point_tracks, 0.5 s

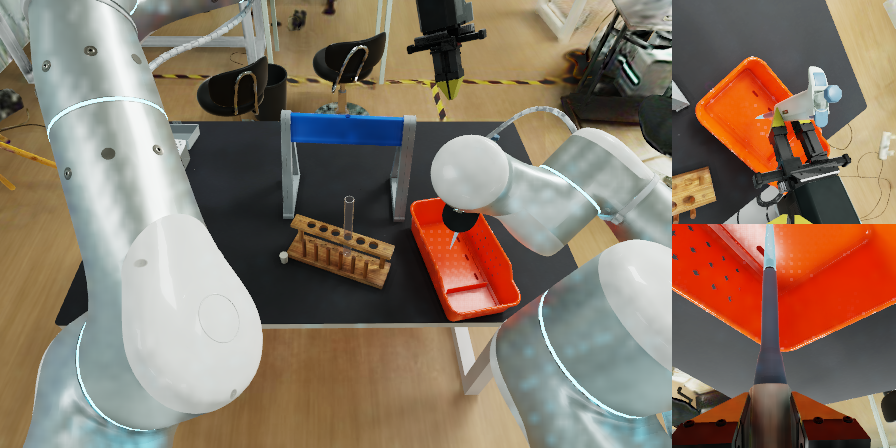R 291 -67 905, 33 -1 95, -87 -38 30, 22. L 207 -236 759, 26 87 42, 78 7 -62, 0. Camera 839, 1 -63 -77
0: (471.0, 188.2, 0.792)
1: (482.0, 196.0, 0.899)
2: (462.9, 188.9, 0.911)
10: (441.4, 20.2, 0.709)
11: (457.1, 91.4, 0.753)
12: (446.5, 92.8, 0.765)

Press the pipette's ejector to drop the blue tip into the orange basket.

0: (471.0, 188.2, 0.792)
1: (477.0, 194.1, 0.902)
2: (467.9, 190.7, 0.908)
10: (486.4, 78.9, 0.762)
11: (497.6, 143.1, 0.803)
12: (486.9, 143.8, 0.815)
